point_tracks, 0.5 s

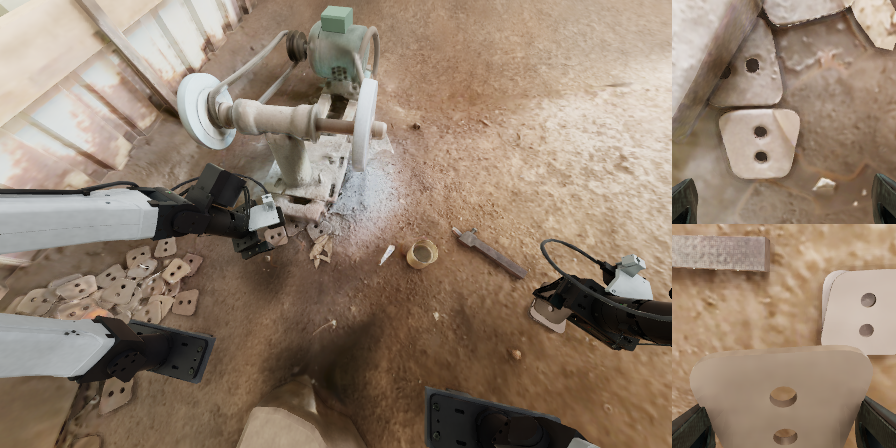R 455 166 420, 7 21 97, 75 63 -19, 70. L -188 23 547, 33 19 92, 36 88 -31, 86. Camera 601, -9 -41 -91
0: (636.9, 318.3, 0.303)
1: (536.6, 289.5, 0.429)
2: (578.4, 320.3, 0.412)
10: (229.5, 224.2, 0.437)
11: (271.1, 250.8, 0.531)
12: (261.1, 215.5, 0.564)

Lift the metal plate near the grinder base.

0: (641.9, 319.4, 0.327)
1: (552.7, 304.4, 0.449)
2: (589.1, 327.2, 0.428)
10: (236.3, 223.2, 0.474)
11: (268.0, 250.4, 0.573)
12: (258.4, 217.3, 0.604)
